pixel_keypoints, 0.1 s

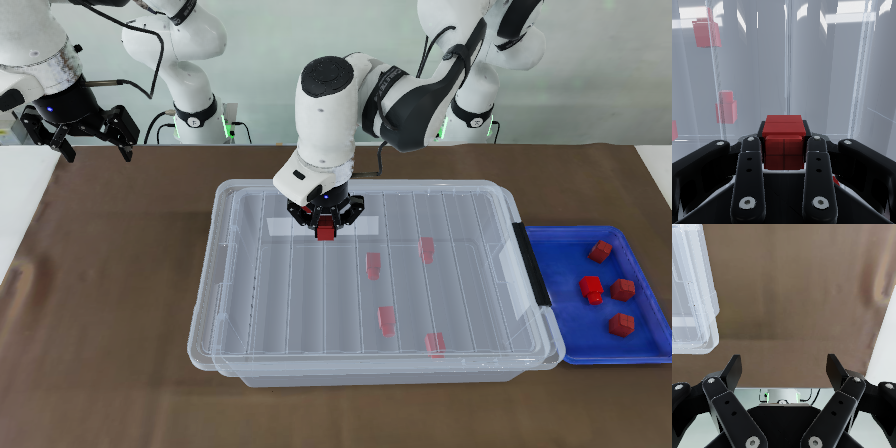R -384 -107 728, -4 52 85, -100 1 -5, 88. L -20 12 848, -2 59 81, -100 1 -3, 32. Camera 886, 3 -59 -80

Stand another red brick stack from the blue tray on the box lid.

L490448500470509500509509501
